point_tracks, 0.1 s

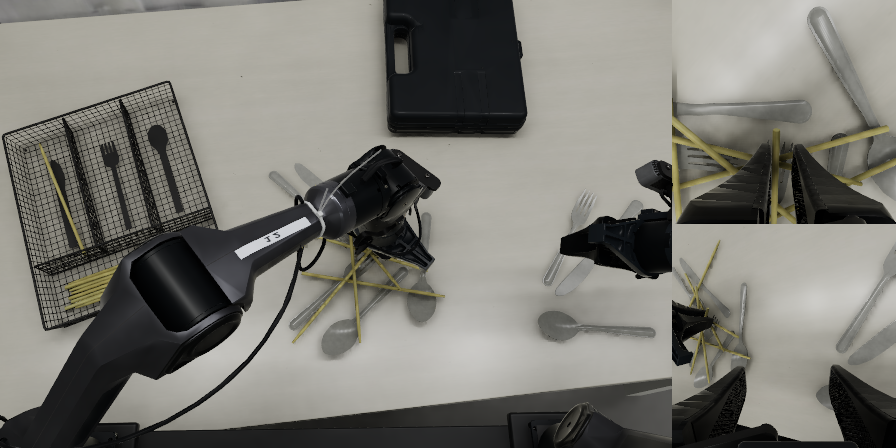R 313 32 750, -51 9 85, 85 22 49, 59. L 61 27 863, 3 33 94, 76 61 -24, 15. Camera 849, 2 -37 -93
0: (686.4, 244.2, 0.647)
1: (567.6, 243.5, 0.730)
2: (608.7, 256.2, 0.769)
10: (382.2, 214.3, 0.750)
11: (388.5, 250.7, 0.859)
12: (369.3, 235.6, 0.867)

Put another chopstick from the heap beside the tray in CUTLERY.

0: (686.2, 244.1, 0.647)
1: (567.4, 243.2, 0.730)
2: (608.7, 256.0, 0.769)
10: (380.4, 214.4, 0.752)
11: (386.5, 250.7, 0.862)
12: (367.7, 235.8, 0.870)
